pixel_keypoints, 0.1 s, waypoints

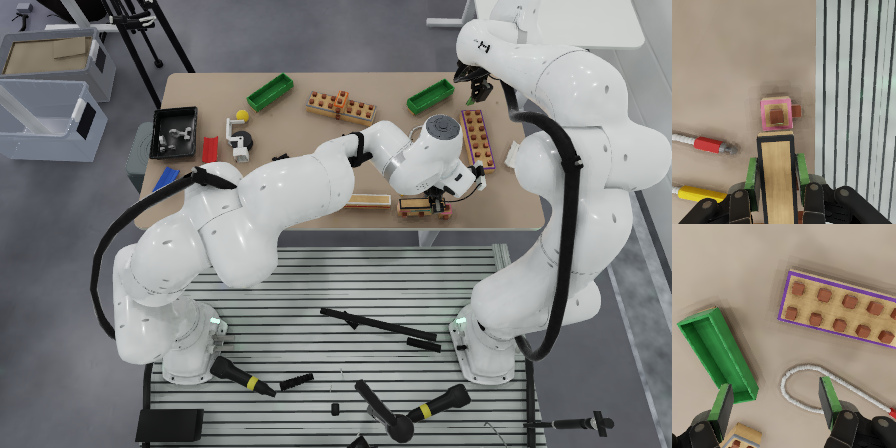R 383 -394 1173, -9 33 94, 31 91 -29, 74. L 271 -59 1095, 17 41 90, 4 91 -42, 32. Camera 1043, -1 -41 -91

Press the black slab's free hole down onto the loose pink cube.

R646256510622282510640320505 L598436500596473506595464494
